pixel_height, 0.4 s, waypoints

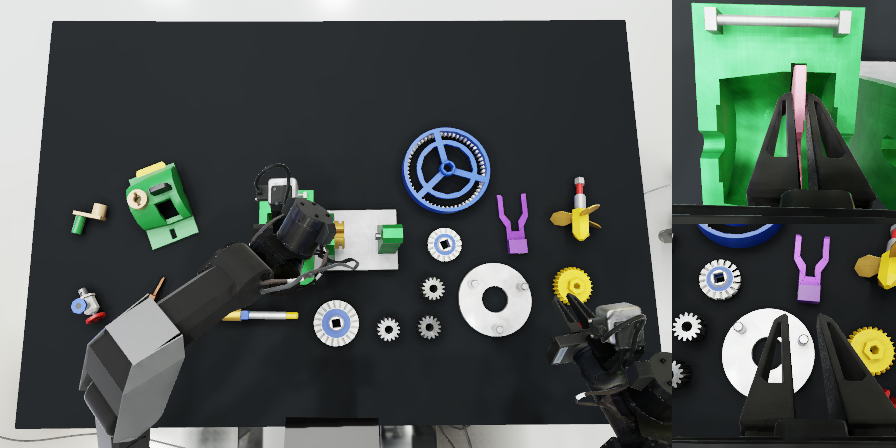R 334 660 -24, -11 62 78, 99 0 14, 16. L -76 752 106, 0 87 50, 100 -1 2, 6. Camera 853, 0 99 14, 100 0 0

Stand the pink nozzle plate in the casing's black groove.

R565302194500500500501 L294224091500500500494
